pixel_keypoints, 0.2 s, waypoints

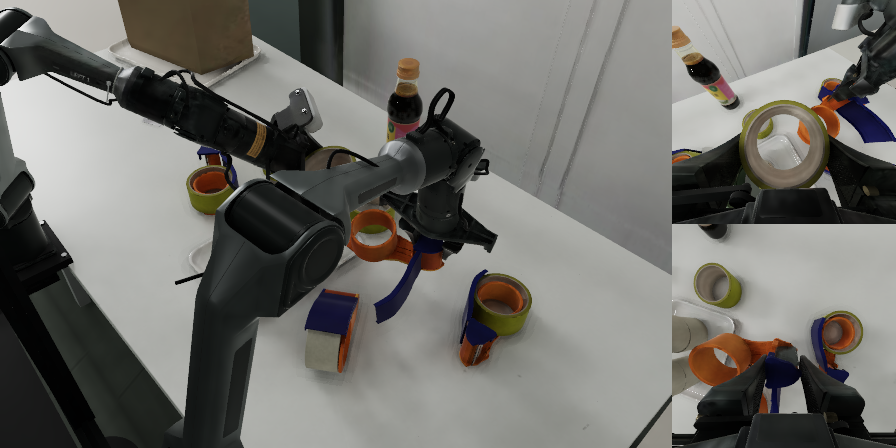R 140 28 856, 6 51 86, 86 40 -30, 40. L -11 -72 897, 75 30 59, 23 72 -66, 90. Camera 749, 0 -73 -69

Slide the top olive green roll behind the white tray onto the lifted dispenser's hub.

R602461501590524493602533507 L436432484506501494500450463
